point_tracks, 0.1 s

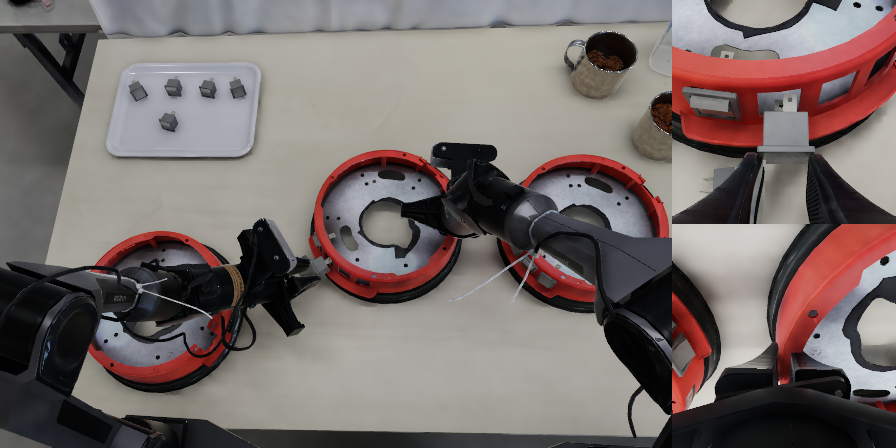R 177 -5 848, 9 12 99, -99 -8 10, 8. L -43 73 843, 69 -6 72, 47 79 -38, 23. Camera 853, -7 -38 -92
0: (466.8, 208.6, 0.729)
1: (465.9, 221.4, 0.846)
2: (446.6, 219.9, 0.849)
10: (240.8, 285.4, 0.756)
11: (313.7, 286.3, 0.835)
12: (300.3, 261.8, 0.852)

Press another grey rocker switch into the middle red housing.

0: (465.5, 214.7, 0.735)
1: (462.8, 228.4, 0.852)
2: (449.1, 227.5, 0.855)
10: (241.1, 282.6, 0.756)
11: (313.1, 281.3, 0.836)
12: (301.8, 260.6, 0.849)
